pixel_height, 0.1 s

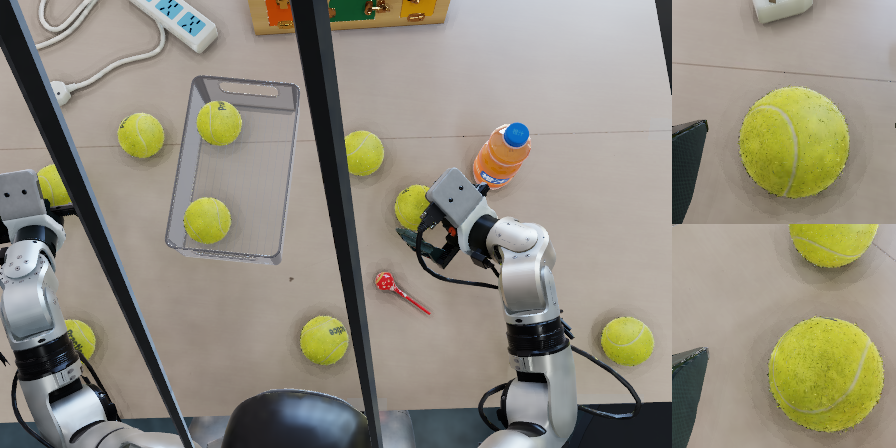R 115 850 247, -62 62 49, 65 5 76, 82. L -391 851 278, -19 53 83, 98 5 19, 82. Camera 932, 0 97 26, 100 0 0

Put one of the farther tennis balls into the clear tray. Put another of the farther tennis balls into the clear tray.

R431206081501504499501 L047187081500500500501
